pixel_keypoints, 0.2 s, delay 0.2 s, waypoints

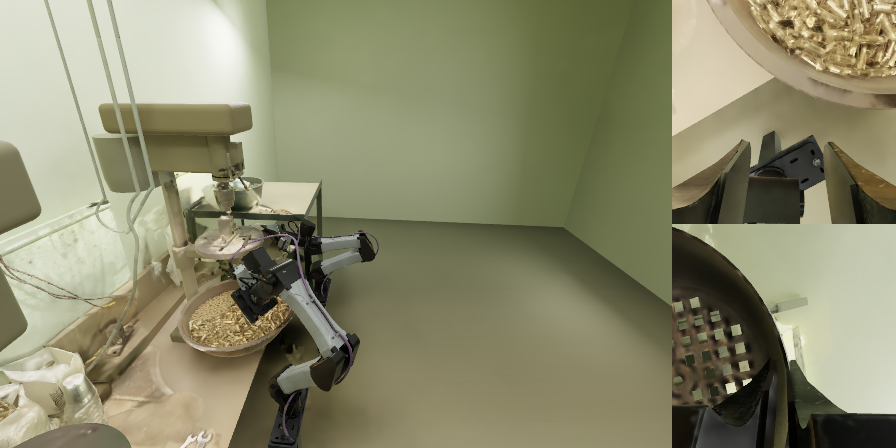R -327 18 1401, -87 -25 -43, 40 -87 -29, 6. L -243 272 925, -56 49 67, 56 -37 74, 43. Camera 926, 0 -92 -39

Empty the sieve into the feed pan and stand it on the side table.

R454514492431505479432502481 L435617500427627503409649496
